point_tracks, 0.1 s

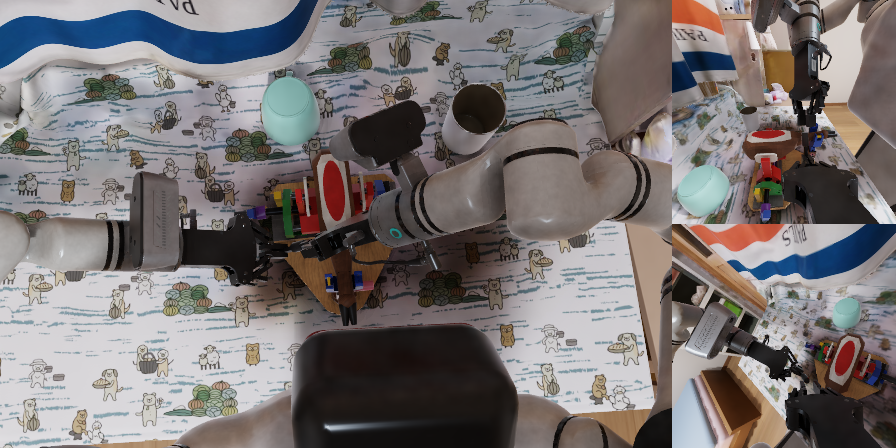R -22 23 734, -57 20 80, 70 -40 59, 21. L -75 35 787, 84 6 54, 6 98 -19, 4. Camera 964, 0 -20 -98
0: (380.5, 223.5, 0.638)
1: (305.6, 250.5, 0.722)
2: (329.9, 236.4, 0.746)
10: (187.5, 247.9, 0.722)
11: (278.2, 260.5, 0.785)
12: (277.4, 241.8, 0.790)

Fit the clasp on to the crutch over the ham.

0: (385.2, 223.6, 0.641)
1: (305.2, 245.9, 0.721)
2: (331.4, 240.3, 0.747)
10: (187.5, 248.1, 0.722)
11: (278.2, 259.0, 0.786)
12: (277.5, 243.7, 0.789)
